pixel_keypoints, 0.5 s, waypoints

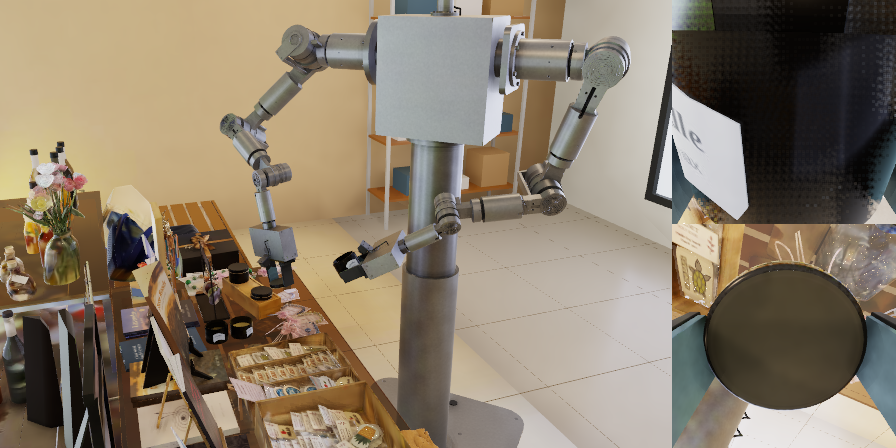R -151 152 1739, 18 96 22, -62 -6 78, 64. L 37 117 1603, -82 40 40, 27 -34 90, 63. Base. Camera 916, 0 -94 -34

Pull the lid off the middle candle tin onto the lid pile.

R425528581438587599416581576 L555542500518560498511578503 B500500500
